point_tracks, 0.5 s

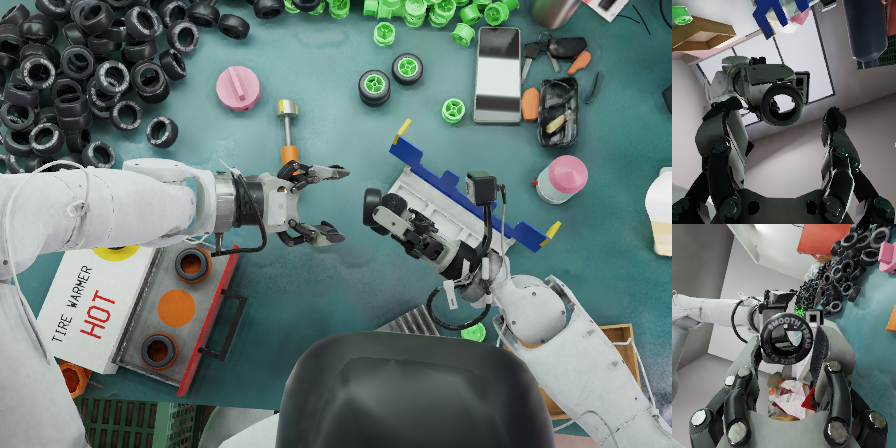R 58 -18 1114, -83 -55 -8, 2 -18 98, 50. L 7 -28 1114, 94 0 33, 6 -98 -18, 71. Camera 1299, 0 -17 -99
0: (453.0, 259.6, 1.124)
1: (380.0, 214.8, 1.080)
2: (378.5, 206.2, 1.148)
10: (253.0, 202.8, 1.074)
11: (343.0, 169.5, 1.105)
12: (338.8, 236.7, 1.122)

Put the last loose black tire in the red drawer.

0: (452.9, 259.7, 1.124)
1: (379.4, 212.2, 1.100)
2: (378.8, 208.7, 1.128)
10: (271.5, 205.8, 1.075)
11: (361.1, 172.3, 1.106)
12: (356.3, 240.5, 1.123)
